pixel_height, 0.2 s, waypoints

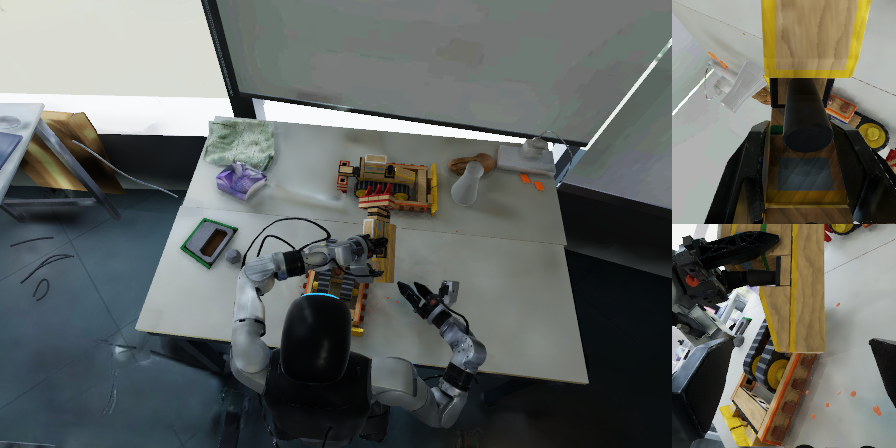R 191 992 402, -58 16 80, 61 74 29, 81. L 118 967 517, 63 58 52, -77 58 29, 31. Camera 1107, 0 86 51, 100 0 0

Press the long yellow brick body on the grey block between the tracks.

R412286113498503500501 L379241140500500500469
